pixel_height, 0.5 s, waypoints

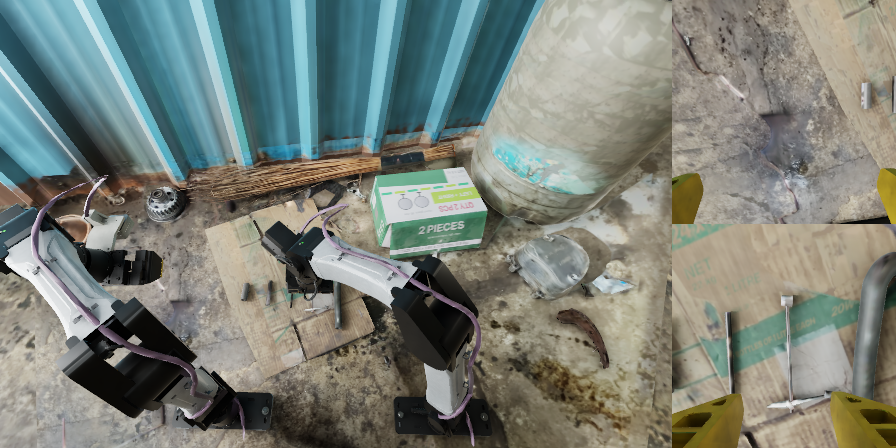R -39 777 357, -1 97 23, 100 0 3, 48. L -387 643 320, 17 91 37, 98 -17 -3, 94. Camera 855, 2 82 56, 100 -3 0

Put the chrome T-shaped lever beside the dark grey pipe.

R324285168509506500547 L133270212501500500501
